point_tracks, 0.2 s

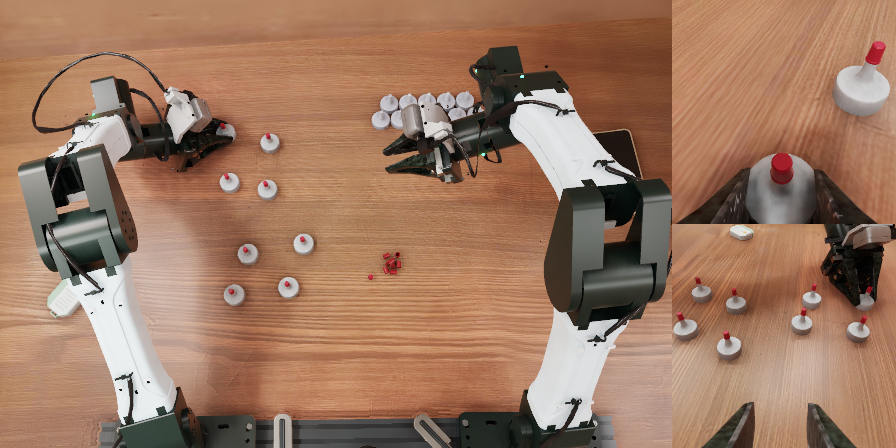R 83 -94 842, -89 23 39, -12 -95 30, 27. L -199 -159 1010, 84 -18 51, 38 87 -31, 31. Camera 911, -3 -32 -95
0: (474.0, 135.8, 0.795)
1: (395.5, 174.6, 0.835)
2: (390.8, 145.1, 0.849)
10: (154.3, 140.5, 0.949)
11: (227.4, 145.4, 1.003)
12: (218.2, 121.4, 1.018)

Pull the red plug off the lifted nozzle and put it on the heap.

0: (472.0, 142.2, 0.808)
1: (394.9, 181.0, 0.846)
2: (390.3, 153.0, 0.862)
10: (154.9, 138.1, 0.929)
11: (228.5, 141.4, 0.984)
12: (221.2, 122.3, 0.997)
